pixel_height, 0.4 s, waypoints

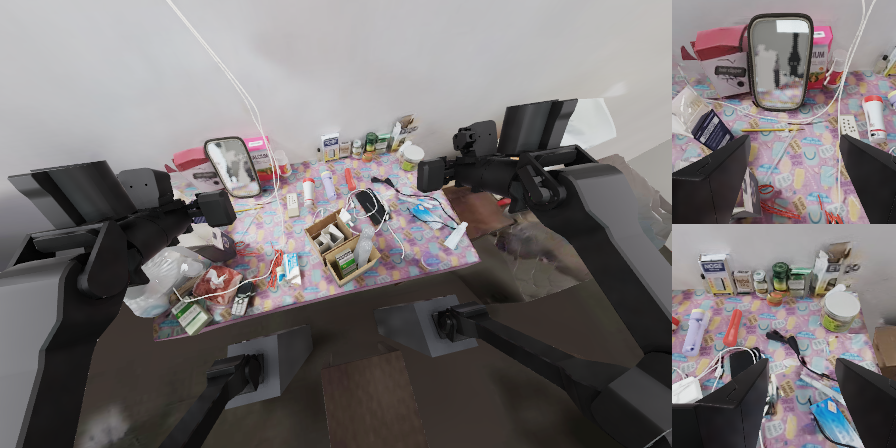R 243 343 320, -18 63 76, 97 0 23, 41. L -293 334 212, -14 61 78, 98 1 18, 58. Camera 631, -1 90 44, 100 1 0

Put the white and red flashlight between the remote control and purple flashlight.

done
